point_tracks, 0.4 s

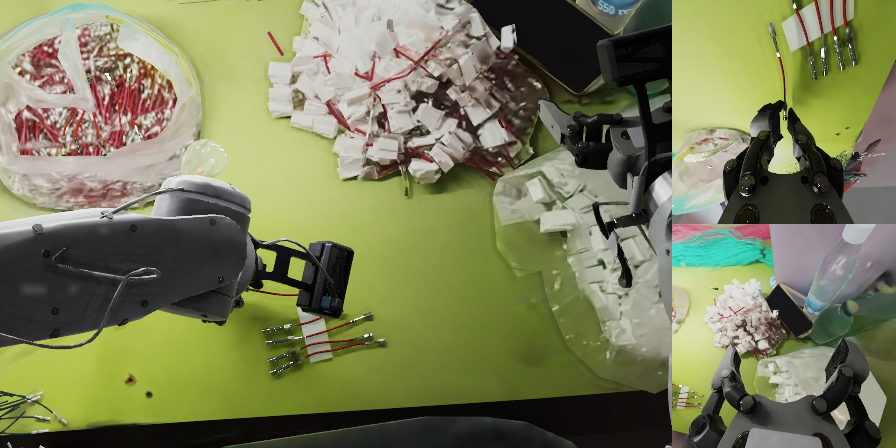R 244 -124 860, -20 -68 71, 97 -24 4, 121. L -107 63 981, 1 17 99, -19 97 -17, 4. Camera 1007, 0 -22 -98
0: (667.8, 171.9, 0.775)
1: (533.0, 104.8, 0.856)
2: (683.0, 68.1, 0.863)
10: (214.9, 271.0, 0.863)
11: (228.7, 296.8, 0.979)
12: (233.6, 273.9, 0.983)

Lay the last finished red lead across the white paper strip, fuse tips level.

0: (667.6, 172.1, 0.775)
1: (532.9, 104.9, 0.857)
2: (682.9, 68.2, 0.863)
10: (257.9, 299.4, 0.864)
11: (268.6, 324.9, 0.979)
12: (266.1, 305.7, 0.983)
